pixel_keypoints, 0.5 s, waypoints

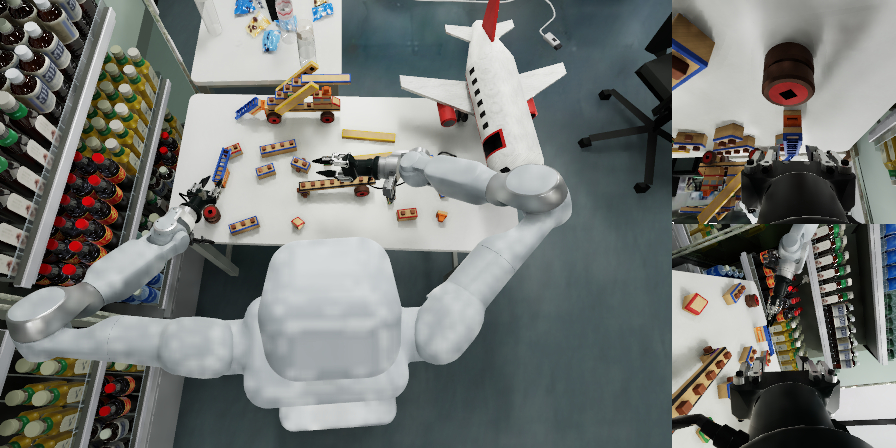R -55 -170 1146, -95 -6 30, -22 -55 -81, 49. L -398 -149 1266, 17 -65 74, -98 -18 6, 41. Camera 1216, -1 -32 -95

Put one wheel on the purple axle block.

R514413507482432509475407529 L365465500370430500390435499
